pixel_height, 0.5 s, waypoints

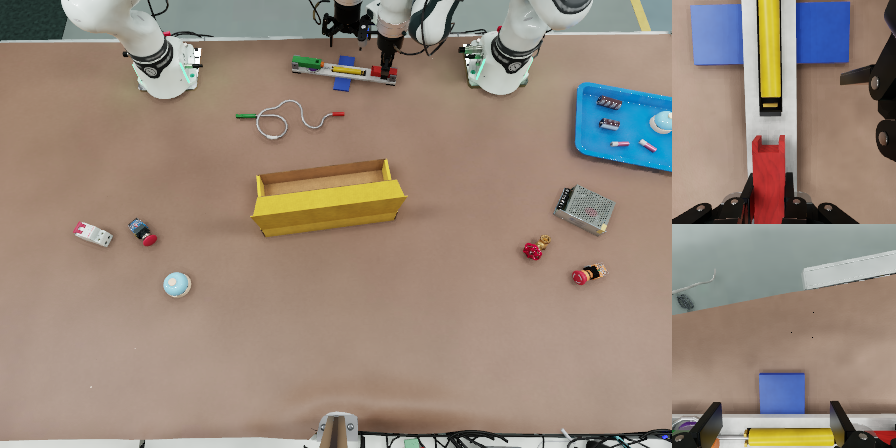R 22 986 965, -1 100 -3, 99 1 -16, 88. L 144 1013 888, -1 100 0, 17 0 99, 25. Camera 1044, -1 94 35, 100 1 0

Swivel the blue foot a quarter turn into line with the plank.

R346047053503500503499 L386073028500500498475
